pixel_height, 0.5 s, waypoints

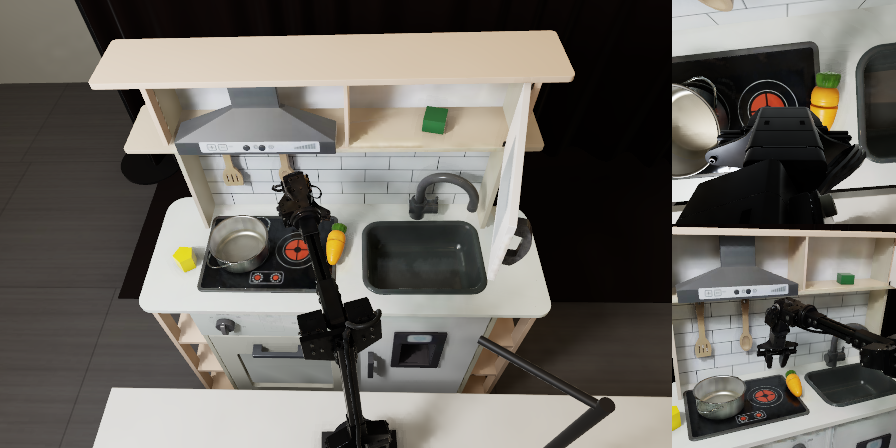R -86 734 581, 2 96 26, 99 2 -13, 23. Camera 831, -3 79 62, 100 4 0

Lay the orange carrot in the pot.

R333226078501501500527
